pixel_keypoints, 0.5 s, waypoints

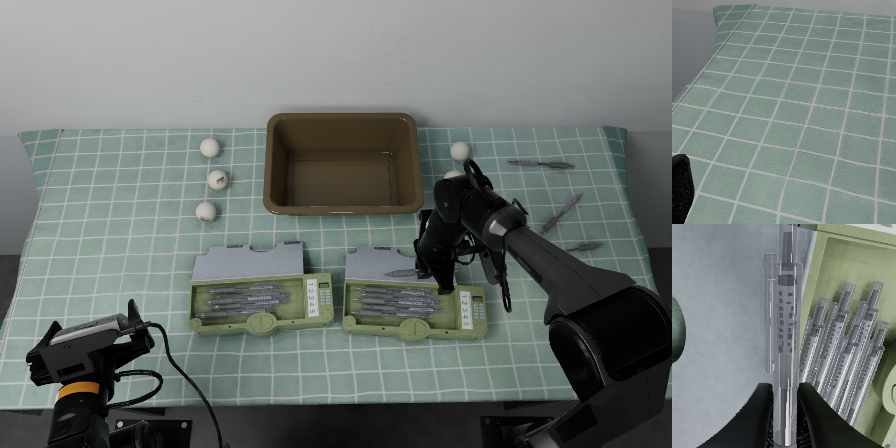R 152 79 822, -11 52 85, 13 85 -51, 10. L -348 139 691, -31 -59 74, 95 -26 19, 99. Camera 871, 1 -43 -91

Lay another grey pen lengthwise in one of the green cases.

R597539500575581497576599500 L255748500305624501216662499
